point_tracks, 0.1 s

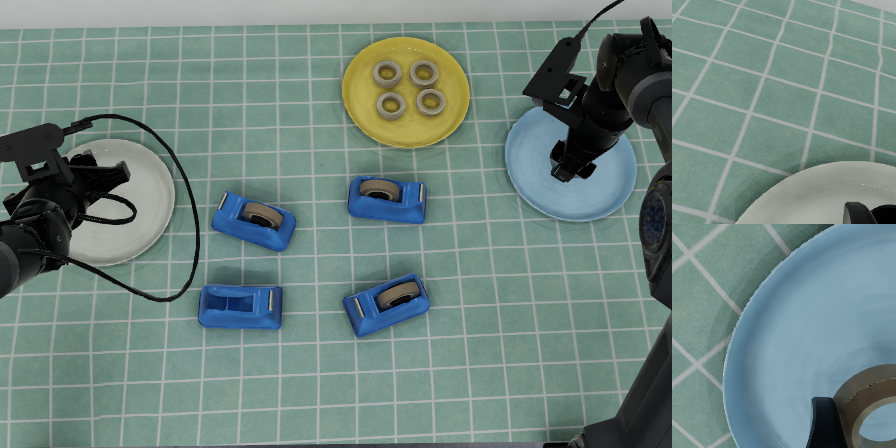R 313 -91 902, -2 33 95, 59 -76 27, 51. L -327 -77 861, -16 -48 86, 96 -28 2, 25. Camera 858, 3 -35 -93
0: (607.9, 111.7, 0.789)
1: (559.0, 175.2, 0.892)
2: (585.3, 135.9, 0.912)
10: (59.1, 206.7, 0.758)
11: (94.4, 158.1, 0.861)
12: (60.1, 168.1, 0.861)

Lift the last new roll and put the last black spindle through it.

0: (593.6, 132.8, 0.753)
1: (548.6, 180.0, 0.868)
2: (575.5, 140.0, 0.875)
10: (67.3, 211.1, 0.730)
11: (107.0, 160.8, 0.834)
12: (77.8, 174.4, 0.839)
